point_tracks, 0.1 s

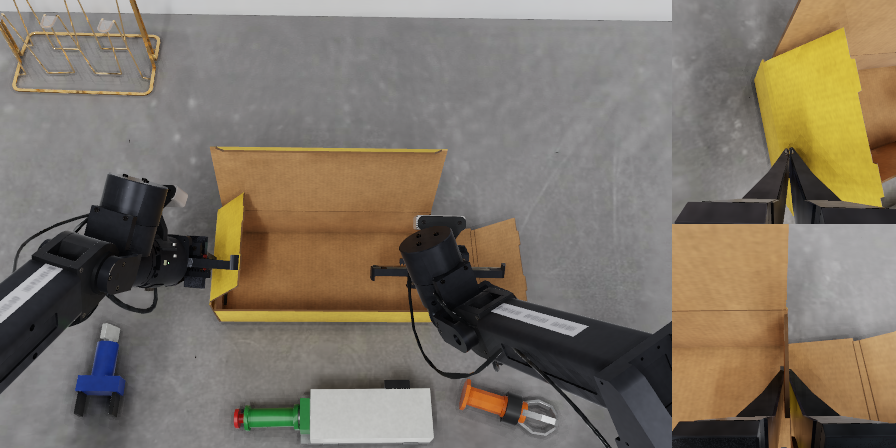R 130 39 901, -2 -31 95, 100 2 2, 3. L -163 49 826, 37 5 93, 93 4 -38, 0. Camera 853, 1 -45 -89
0: (443.7, 286.3, 0.787)
1: (420.6, 251.3, 0.901)
2: (436.6, 251.6, 0.901)
10: (149.3, 262.4, 0.715)
11: (215.8, 262.8, 0.822)
12: (202.6, 261.8, 0.830)

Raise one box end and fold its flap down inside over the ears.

0: (443.7, 286.1, 0.787)
1: (421.5, 251.2, 0.901)
2: (435.6, 251.5, 0.901)
10: (173.6, 254.1, 0.702)
11: (227.2, 255.5, 0.816)
12: (212.7, 256.4, 0.821)
